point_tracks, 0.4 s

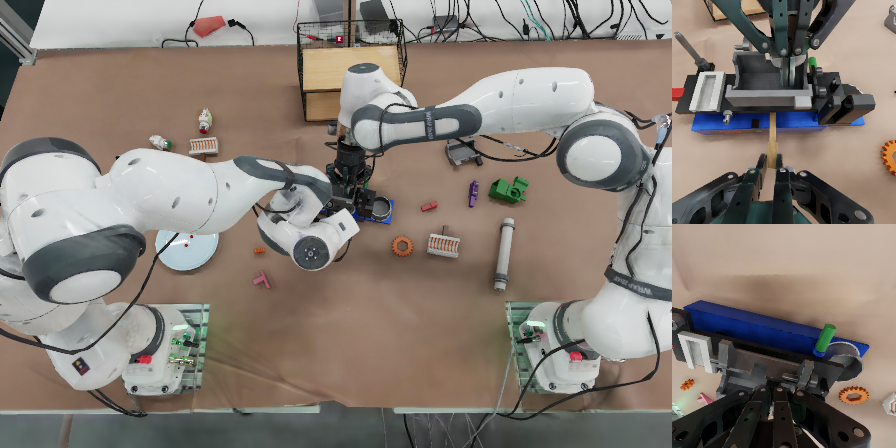R 31 -95 1049, -6 69 72, 100 1 8, 0. L -12 11 1048, 9 -14 99, 98 18 -7, 12. Camera 1055, -2 -33 -94
0: (350.8, 155.9, 0.963)
1: (343.3, 190.5, 1.049)
2: (350.4, 190.6, 1.050)
10: (326.9, 234.8, 0.930)
11: (337.3, 228.9, 1.047)
12: (326.3, 226.9, 1.049)

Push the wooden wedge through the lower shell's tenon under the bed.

0: (351.1, 156.8, 0.967)
1: (343.7, 191.3, 1.052)
2: (350.7, 191.4, 1.054)
10: (327.3, 232.5, 0.932)
11: (335.8, 226.6, 1.049)
12: (328.9, 225.3, 1.051)
